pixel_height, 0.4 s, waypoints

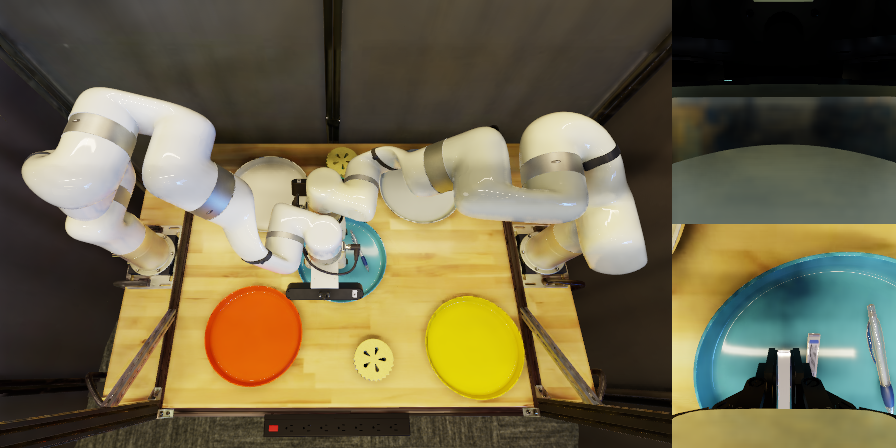R -23 975 338, 0 100 -9, 100 0 1, 10. L -22 975 265, 0 100 3, 100 0 0, 9. Camera 1015, 0 93 37, 100 0 0

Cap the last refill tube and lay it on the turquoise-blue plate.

R327242040500500500494 L326266040500500500511
